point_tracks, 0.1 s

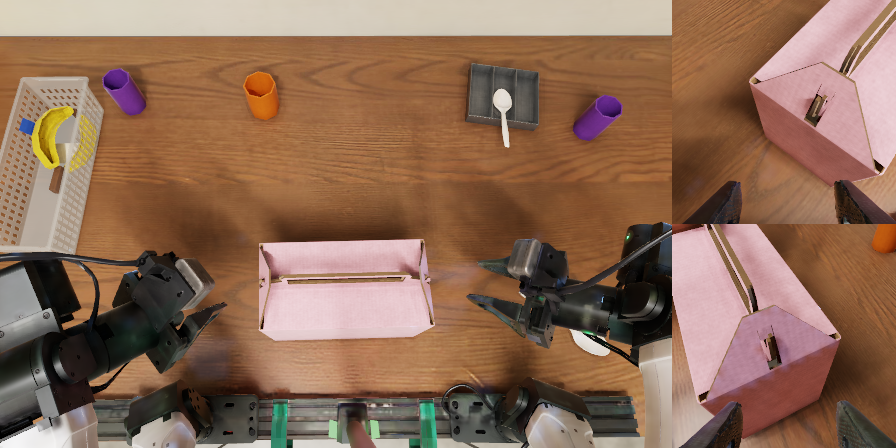R 188 75 570, -80 -15 58, 39 -86 31, 45. L -164 91 559, 56 -24 80, 65 72 -24, 44. Camera 788, 1 -33 -94
0: (587.8, 307.1, 0.500)
1: (474.8, 305.9, 0.560)
2: (489.5, 260.3, 0.580)
10: (115.6, 338.2, 0.464)
11: (221.3, 315.4, 0.551)
12: (191.6, 276.9, 0.567)

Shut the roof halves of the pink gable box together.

done
